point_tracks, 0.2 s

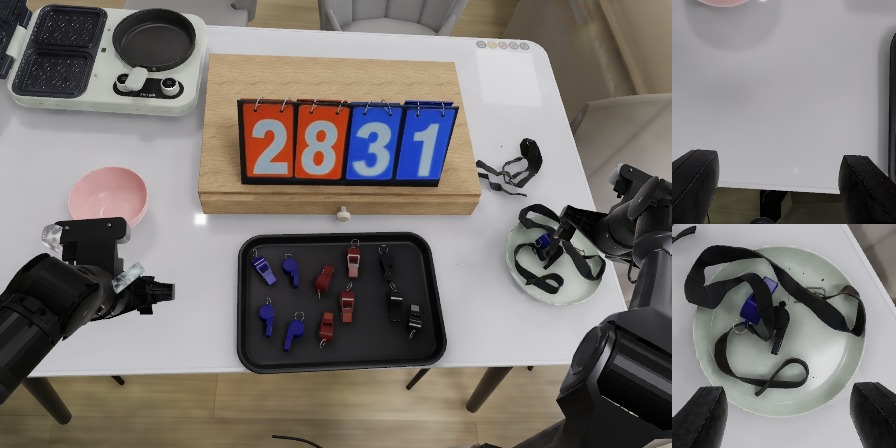R 405 30 849, 5 22 97, 88 46 -15, 65. L -283 87 687, -11 9 99, 99 1 11, 59. Camera 869, 10 -47 -88
0: (624.1, 226.5, 0.732)
1: (563.3, 230.4, 0.856)
2: (613.2, 254.8, 0.843)
10: (85.9, 295.5, 0.569)
11: (150.0, 291.1, 0.692)
12: (86.8, 291.4, 0.683)

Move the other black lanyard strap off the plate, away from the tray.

0: (621.4, 220.3, 0.741)
1: (571.4, 232.5, 0.861)
2: (600.9, 242.2, 0.855)
10: (86.0, 295.4, 0.569)
11: (150.3, 291.1, 0.692)
12: (86.5, 291.4, 0.683)
